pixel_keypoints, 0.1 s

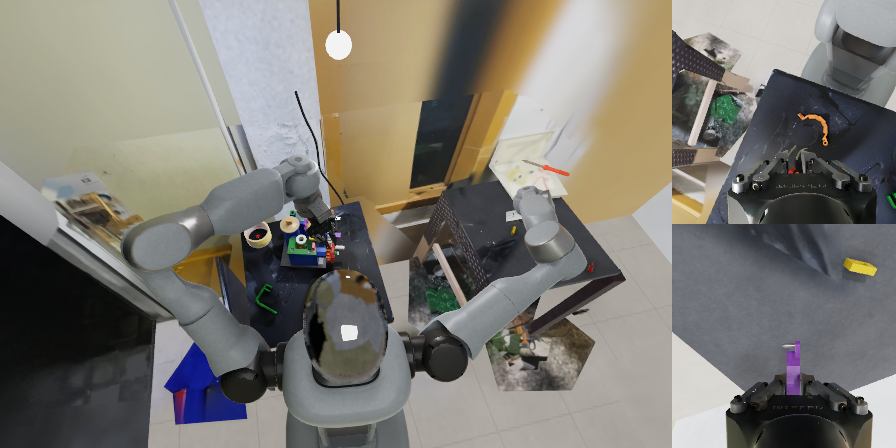R 794 72 1311, 61 47 64, 21 -87 44, 16. L -11 67 1074, 28 60 75, -80 57 -16, 16. Camera 1247, -2 -54 -84

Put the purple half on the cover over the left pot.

R701507485704535493705528488 L484497500491539499502527501
